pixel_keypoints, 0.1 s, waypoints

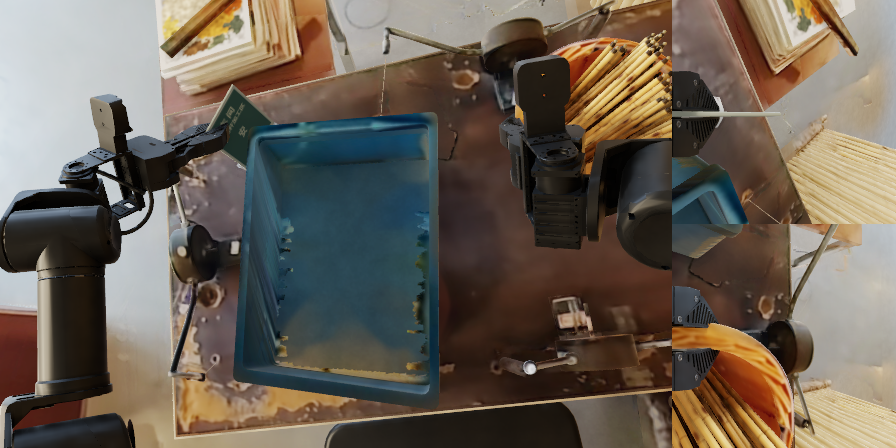R 267 -142 707, 16 -45 88, 96 -13 -24, 16. L -197 -157 854, 58 -45 68, 82 35 -46, 4. Camera 870, -21 -22 -95

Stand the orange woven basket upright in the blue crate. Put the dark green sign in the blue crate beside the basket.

R702381480681340478696337482 L322396482384360485376355482
